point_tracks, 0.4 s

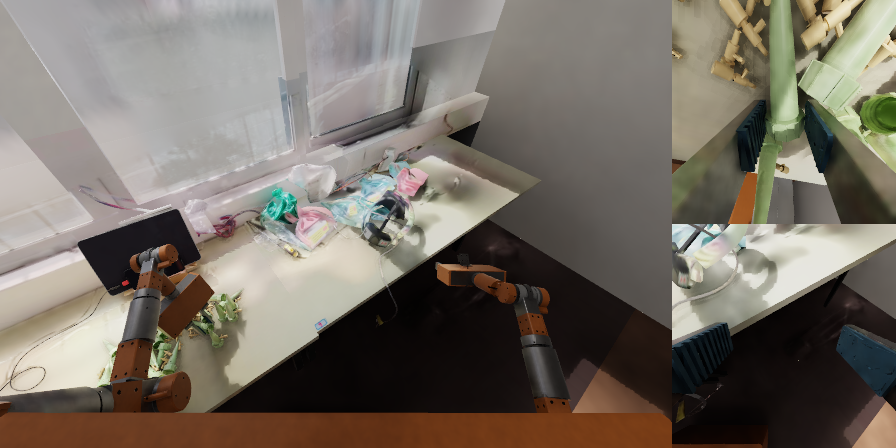R 389 142 911, 0 -5 100, 100 2 0, 88. L -402 314 841, 27 76 59, 41 -65 64, 30. Base. Camera 841, 0 -71 -71
0: (470.5, 275.3, 0.791)
1: (436.7, 266.3, 0.911)
2: (469.2, 266.9, 0.910)
10: (181.8, 303.3, 0.770)
11: (211.0, 319.2, 0.857)
12: (199.4, 333.5, 0.825)
base: (0.000, 0.000, 0.000)

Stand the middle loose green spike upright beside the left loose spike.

0: (470.6, 275.2, 0.791)
1: (436.7, 266.3, 0.911)
2: (469.2, 266.9, 0.910)
10: (180.6, 302.6, 0.765)
11: (208.6, 320.6, 0.848)
12: (199.7, 331.5, 0.823)
base: (0.000, 0.000, 0.001)
